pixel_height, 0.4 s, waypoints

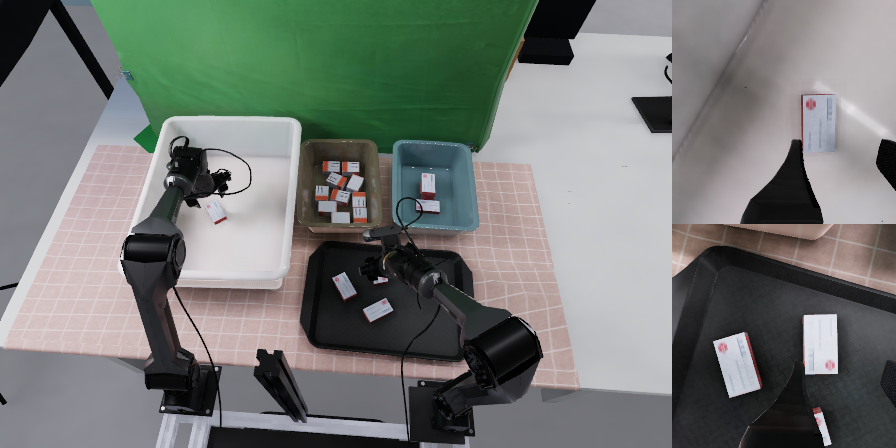R 126 933 428, -8 92 38, 98 0 20, 59. L -339 930 628, -9 98 19, 86 -2 51, 59. Camera 1029, 1 86 51, 100 -1 0

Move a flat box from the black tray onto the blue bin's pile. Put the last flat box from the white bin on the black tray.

R378269033500500500501 L215209034491495497501
